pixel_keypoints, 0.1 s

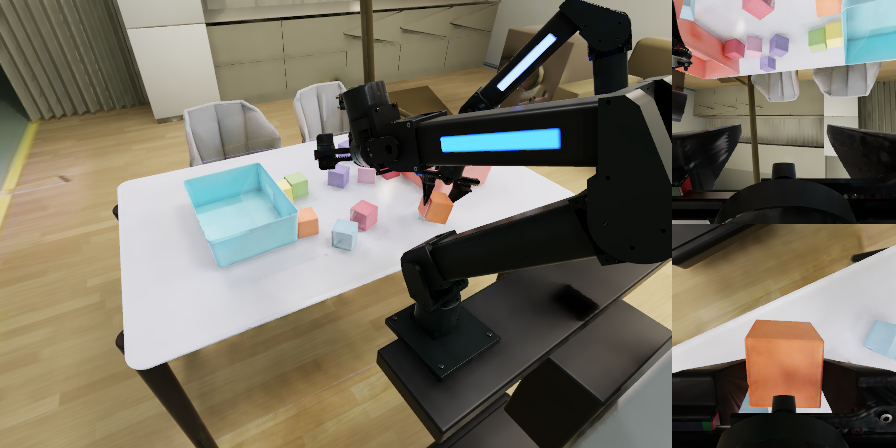R 259 -51 922, -22 82 52, -97 -14 -19, 54. L 41 -141 679, -10 -20 97, -99 10 -9, 84. Camera 675, 0 -78 -62

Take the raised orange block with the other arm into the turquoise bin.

R618381484598451461588446458 L523404539501395545553399515
